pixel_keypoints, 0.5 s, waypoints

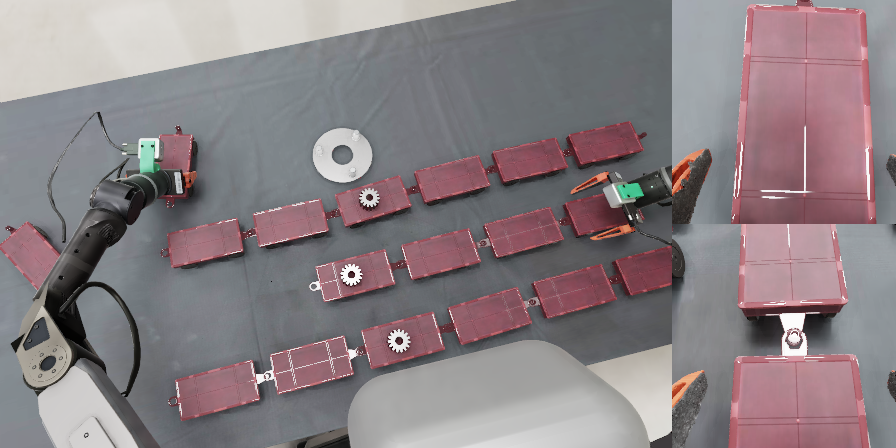R 527 -23 905, -67 38 64, -23 -93 30, 98. L -362 -103 942, 0 -31 95, 100 -1 0, 98. Camera 923, 0 -29 -96

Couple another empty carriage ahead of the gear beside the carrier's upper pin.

R751469452702549462680463463 L316455522360435519316435519
